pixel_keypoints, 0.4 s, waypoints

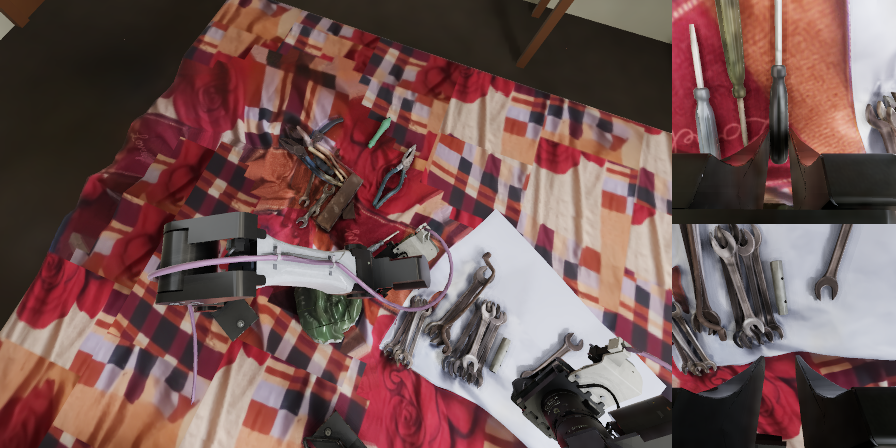R 332 285 540, 30 -6 95, 74 64 -19, 28. L 121 115 740, 45 -3 89, 57 78 -26, 17. Camera 756, 0 -30 -95

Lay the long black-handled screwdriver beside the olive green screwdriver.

R715817500676727502703761500 L532588504552577508548567501
